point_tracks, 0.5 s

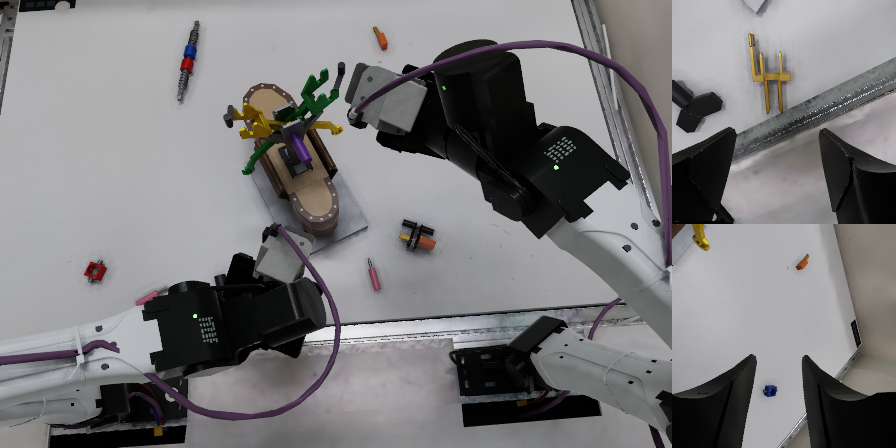R 110 -149 638, -38 -48 79, 33 -87 -37, 38. L -88 127 722, 21 -15 97, 92 37 -14, 72. Camera 804, -1 -33 -94
0: (480.7, 138.9, 0.543)
1: (413.8, 127.8, 0.648)
2: (431.9, 83.7, 0.627)
10: (242.5, 344.2, 0.605)
11: (304.0, 325.1, 0.715)
12: (246.1, 300.1, 0.728)

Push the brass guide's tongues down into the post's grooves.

0: (479.5, 137.5, 0.544)
1: (412.6, 126.5, 0.649)
2: (431.1, 81.7, 0.627)
10: (252.7, 323.7, 0.645)
11: (308.6, 309.3, 0.756)
12: (252.6, 288.6, 0.769)
